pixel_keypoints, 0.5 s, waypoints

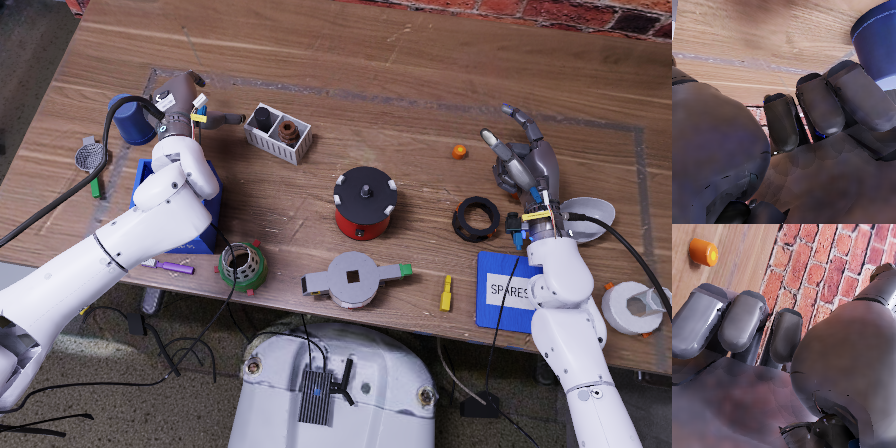R 263 -162 782, -80 -59 14, -50 51 -70, 95, tips -64 -111 232, -68 -224 231, -20 -138 138, 3 -141 131, 16 -149 122. L -220 -217 862, 26 3 96, -77 -60 23, 95, tips -82 119 213, -87 229 211, -36 150 119, -14 155 117, 2 161 108. Camera 810, 0 -36 -93

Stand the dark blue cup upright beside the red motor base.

L312287475
